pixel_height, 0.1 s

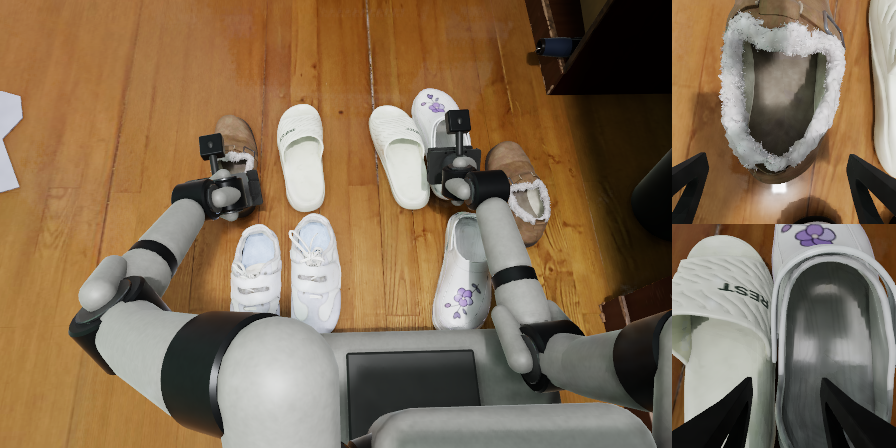R 232 898 526, -12 72 68, 99 6 11, 44. L -201 897 443, -2 86 50, 98 -7 16, 89. Camera 988, 1 92 38, 100 -1 0

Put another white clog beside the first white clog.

R436154078501499500501 L231191090500500500501
